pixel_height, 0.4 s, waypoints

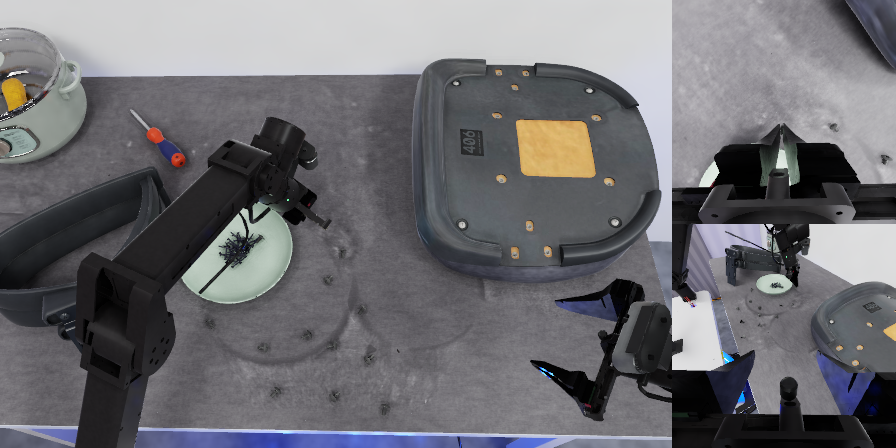R 261 667 213, -70 57 43, 52 -1 86, 87. L -78 794 484, 24 92 31, 76 2 -65, 3. Camera 850, -2 87 49, 100 2 0

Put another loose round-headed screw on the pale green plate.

R553334183500500500501 L256227033485499520497
